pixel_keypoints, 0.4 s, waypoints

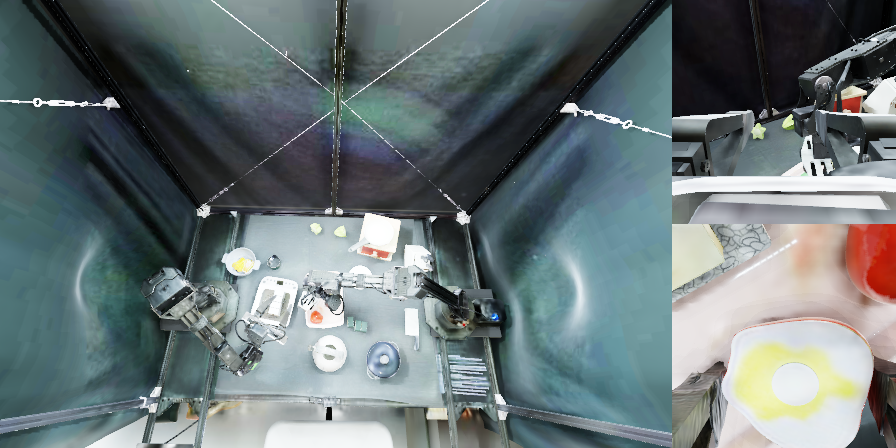R -95 301 1207, -6 56 83, -53 68 -50, 49. L -175 253 977, 50 -77 39, 86 49 -11, 50. Camera 1238, 2 -44 -90

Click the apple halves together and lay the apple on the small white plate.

R474593455479602457470620461 L421681501456645508438622512
